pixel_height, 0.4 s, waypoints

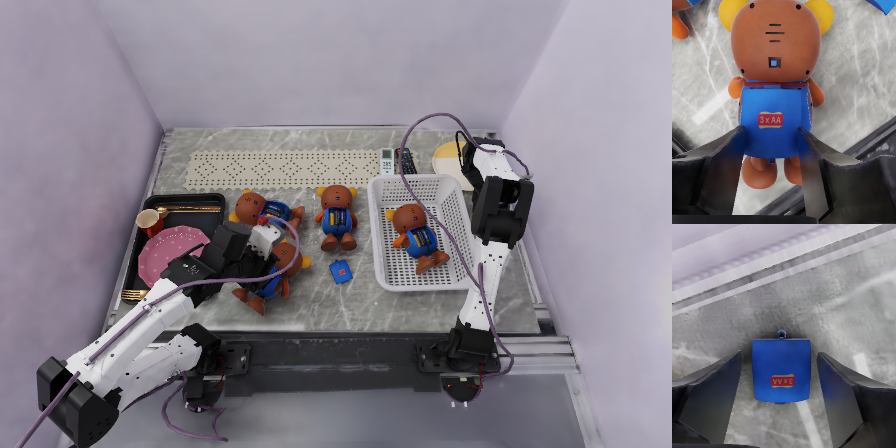R 478 922 593, 67 71 -24, -32 -2 -95, 67. L -172 827 354, 38 78 50, 77 3 -63, 44. Camera 948, 1 86 51, 100 -2 0

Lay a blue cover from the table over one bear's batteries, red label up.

R497202092486476519501 L260272111499501502495
